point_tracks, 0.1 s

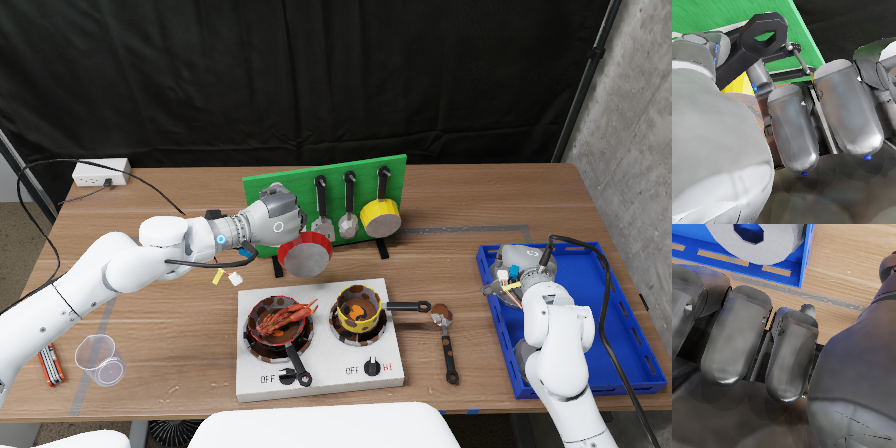R 323 112 1026, -4 50 87, -55 72 -43, 57, tips -69 -129 234, -66 -198 235, -30 -144 134, -9 -147 130, 10 -154 122. L -105 -25 1005, -7 -40 91, 94 -32 -7, 15, tips -57 157 221, -58 181 223, -30 153 127, -9 155 124, 10 161 115. Camera 1013, 0 -66 -75
0: (515.7, 252.8, 0.921)
1: (503.0, 265.0, 1.042)
2: (487.5, 293.9, 1.009)
3: (-0.069, -0.129, 0.234)
4: (-0.066, -0.198, 0.235)
5: (-0.030, -0.144, 0.134)
6: (-0.009, -0.147, 0.130)
7: (0.010, -0.154, 0.122)
10: (281.3, 237.4, 0.896)
11: (291.2, 208.9, 1.004)
12: (275.0, 214.5, 1.006)
13: (-0.057, 0.157, 0.221)
14: (-0.058, 0.181, 0.223)
15: (-0.030, 0.153, 0.127)
16: (-0.009, 0.155, 0.124)
17: (0.010, 0.161, 0.115)

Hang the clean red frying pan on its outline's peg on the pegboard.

0: (532.3, 260.5, 0.959)
1: (521.8, 278.5, 1.074)
2: (504.9, 304.6, 1.037)
10: (282.0, 235.4, 0.902)
11: (286.5, 209.6, 1.012)
12: (276.6, 211.6, 1.011)
14: (-0.058, 0.182, 0.223)
